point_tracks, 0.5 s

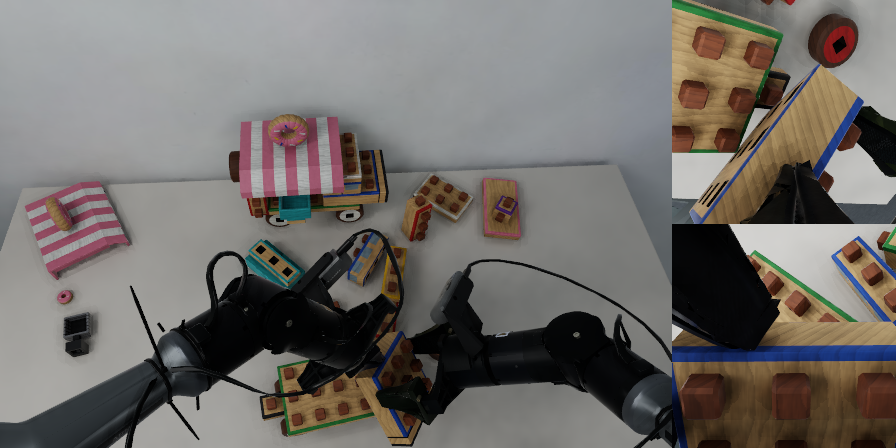R 86 189 658, -75 27 60, 46 -44 77, 95. L 48 166 643, 53 38 76, 69 -72 -11, 0. Camera 800, 0 -54 -84
0: (488.9, 360.0, 0.587)
1: (385.5, 401.3, 0.614)
2: (417.3, 342.1, 0.703)
10: (322.4, 334.7, 0.551)
11: (379.6, 349.4, 0.642)
12: (368.6, 360.3, 0.644)

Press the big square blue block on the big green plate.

0: (489.6, 355.3, 0.588)
1: (392.0, 382.4, 0.632)
2: (413.0, 345.0, 0.689)
10: (328.6, 345.2, 0.566)
11: (382.1, 363.0, 0.655)
12: (371.0, 373.5, 0.657)
